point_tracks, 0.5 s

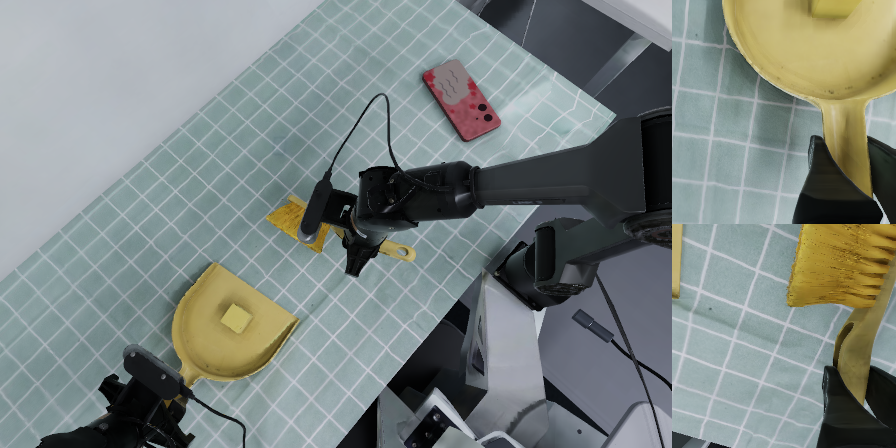R 40 22 694, -5 23 97, 33 -92 23, 22. L -241 252 646, 17 -1 99, 83 54 -14, 29. Camera 751, 0 -27 -96
0: (370.8, 219.8, 0.577)
1: (356.9, 249.5, 0.689)
2: (365.1, 225.4, 0.699)
10: (123.0, 430.1, 0.528)
11: (188.4, 401.5, 0.643)
12: (163.1, 382.3, 0.650)

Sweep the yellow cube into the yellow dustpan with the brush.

0: (372.0, 219.0, 0.576)
1: (358.6, 242.9, 0.690)
2: (362.4, 231.5, 0.695)
10: (123.1, 430.1, 0.528)
11: (180.9, 395.8, 0.645)
12: (170.5, 387.9, 0.648)
